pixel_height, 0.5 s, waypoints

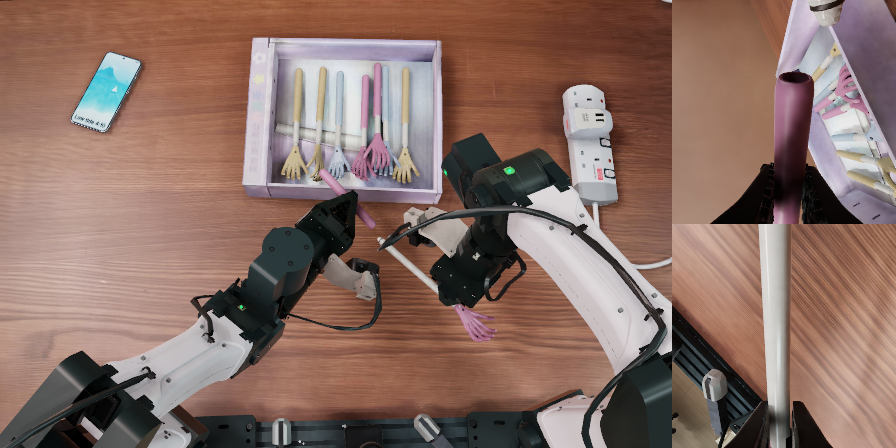R 147 782 145, -22 92 -32, 66 38 65, 8. L 11 769 274, 51 34 79, -44 89 -9, 12. Camera 906, -1 95 30, 100 1 0

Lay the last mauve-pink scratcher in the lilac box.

R449296124500501500492 L354210131498509502488
